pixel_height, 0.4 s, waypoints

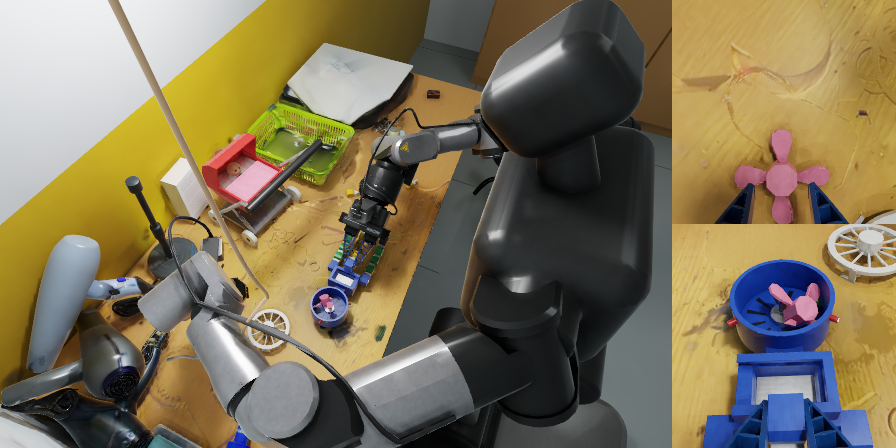R 33 803 481, -37 58 -73, -89 -1 45, 18. L -241 804 388, -7 91 41, 99 0 16, 28. Camera 866, 0 81 59, 100 0 0

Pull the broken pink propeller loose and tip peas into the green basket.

R350262061499501499482 L226299062500500500499
